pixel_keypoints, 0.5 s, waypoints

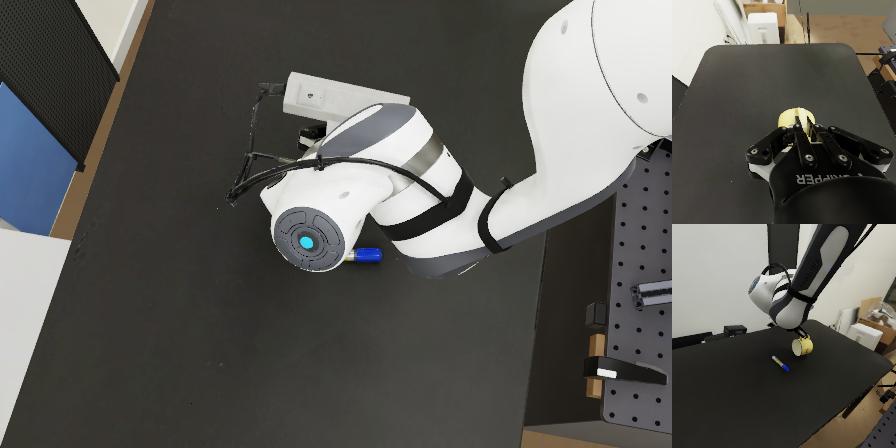R 29 -126 936, 16 -42 89, 97 23 -6, 14. Camera 989, 0 -30 -95

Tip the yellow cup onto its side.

R499419526507363519521367519
